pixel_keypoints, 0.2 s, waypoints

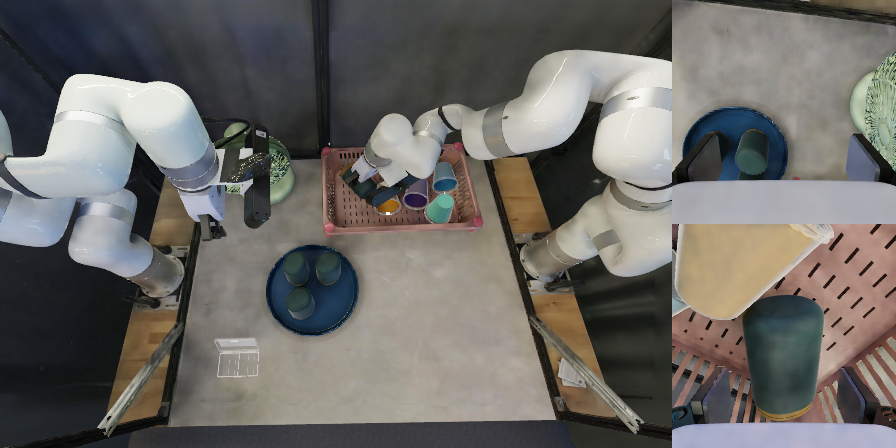R 78 -144 961, -17 20 97, -79 55 -25, 79. L -231 -22 628, -10 37 92, -12 -93 36, 89. Camera 883, -1 -43 -90

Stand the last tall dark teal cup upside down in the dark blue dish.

R537410512536421509514444512
